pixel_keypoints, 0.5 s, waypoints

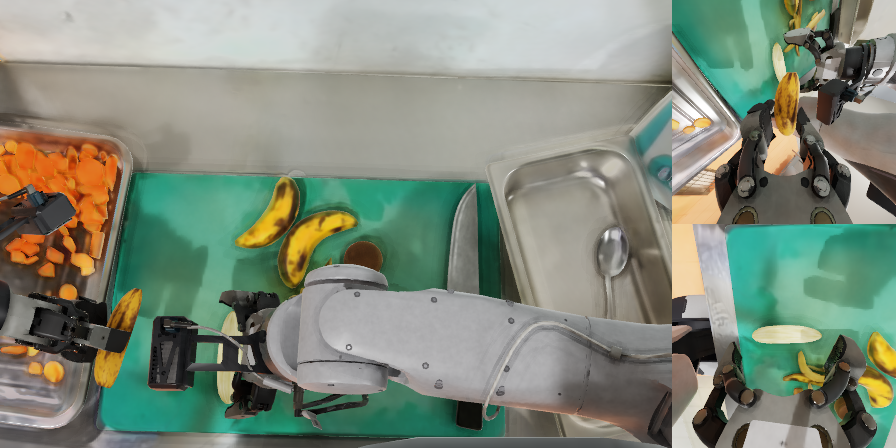R -112 146 916, -49 23 84, 3 -96 28, 120. L -224 111 820, 70 29 65, 68 0 -73, 28. Camera 966, 0 -27 -96

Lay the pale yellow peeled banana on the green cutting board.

R506662464446785467452582469 L186627501308675510286665503
